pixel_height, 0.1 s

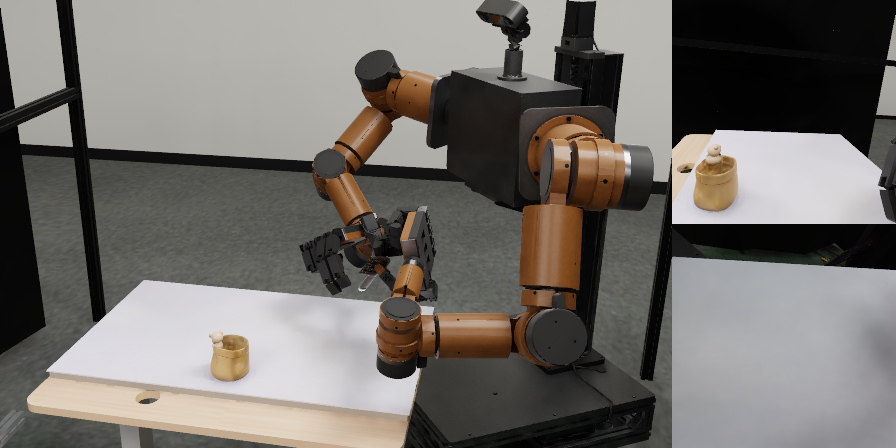R 52 771 1732, 45 63 -63, 88 -19 44, 66, tips -96 -70 152, -115 -139 154, -91 -158 152, -37 -90 43, -19 -109 35. L 90 683 1641, -83 39 41, 3 -70 72, 0, tips -98 84 139, -84 95 132, -51 92 113, -37 91 42, -19 109 34. Camera 905, 0 34 94, 100 0 0

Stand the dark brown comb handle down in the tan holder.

R356275140500500500499t500500500i500500500m500500500r500500500l500500500 L377258226499497500499i500500500m500500500r500500500l500500499
